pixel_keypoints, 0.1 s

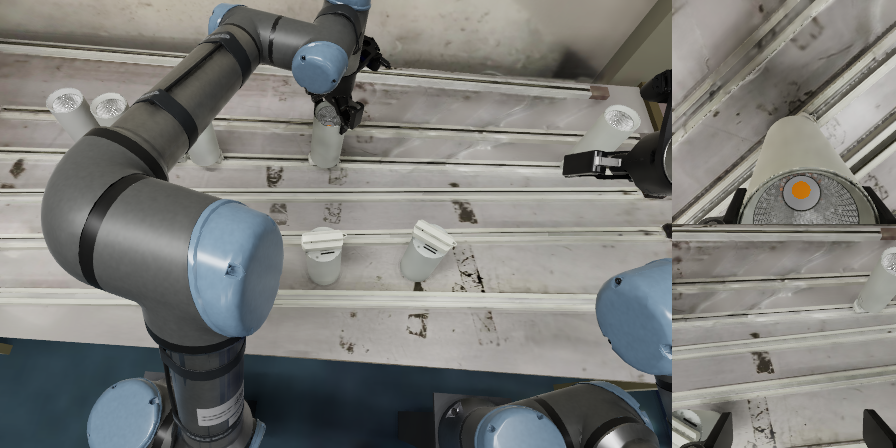R 380 -75 570, 5 -5 100, 100 8 -4, 88. L -12 -233 893, -10 43 90, 72 65 -23, 77. Camera 892, 2 -42 -91

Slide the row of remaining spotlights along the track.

L510287501513358506495336496
